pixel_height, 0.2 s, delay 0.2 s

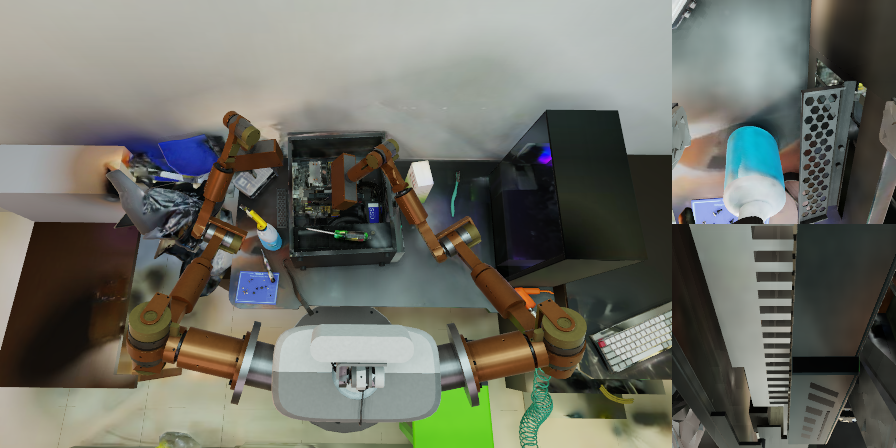R -22 1195 496, -46 89 2, 2 4 -100, 36. L -226 1146 546, 14 99 -7, 99 -14 6, 64. Camera 1373, 0 95 31, 100 0 0

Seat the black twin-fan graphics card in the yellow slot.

R328193169495498494464 L265173228500500500501
